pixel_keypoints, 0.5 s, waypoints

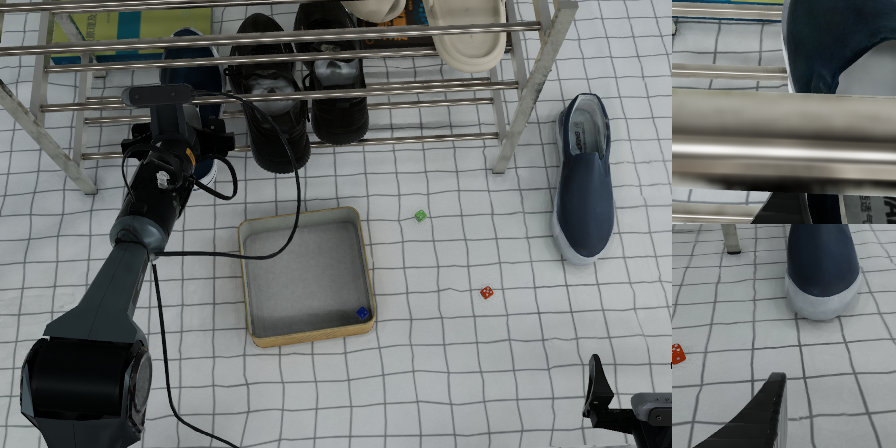R 376 178 894, 0 -71 71, 100 1 1, 100. L -210 -136 997, -6 -43 90, 100 -7 3, 69. Camera 1013, 0 -36 -93

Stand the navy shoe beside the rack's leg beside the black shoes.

R829845500 L340401512378355510327360511
